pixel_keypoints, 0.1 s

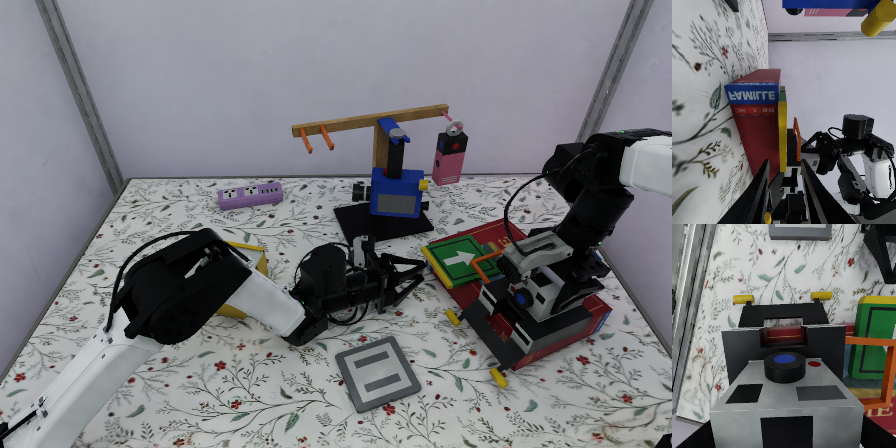R 320 106 670, -22 79 56, -38 -60 70, 70. L 149 87 777, 95 -23 22, -3 -76 -65, 33. Camera 647, -1 -76 -65

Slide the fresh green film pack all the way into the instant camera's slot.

R740514514719630516684580502 L520598502583556501580590505
